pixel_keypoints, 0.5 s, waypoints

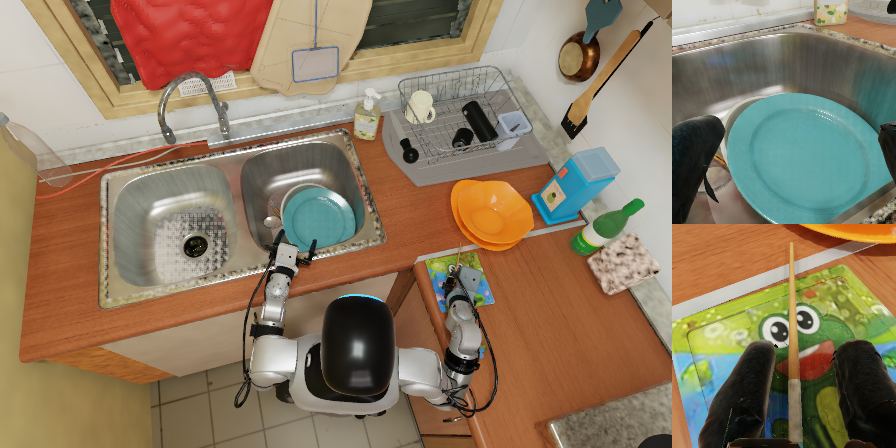R 323 140 1041, 23 -49 84, 96 25 -11, 31. L -104 36 1074, 25 -81 53, 96 27 -4, 78. Camera 1010, 2 -47 -88

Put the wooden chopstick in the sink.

R624625499615576499631583499
